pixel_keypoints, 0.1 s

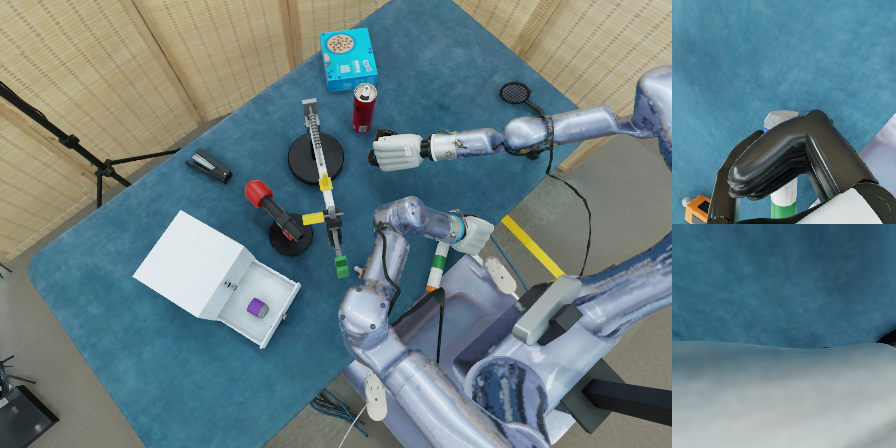R 130 -195 930, 3 -20 98, -92 37 11, 74, tips -29 81 128, -42 140 141, -31 76 72, -48 78 65, -63 79 55. L 270 18 910, -31 3 95, 89 36 28, 35, tips 11 92 118, 31 120 140, 29 79 84, 44 75 72, 59 76 62. Camera 920, 0 -30 -96

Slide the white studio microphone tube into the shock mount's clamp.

R580354518591347515553370516t500501499i500500500 L641497478614506477607504488t500500500i500500500m500500500
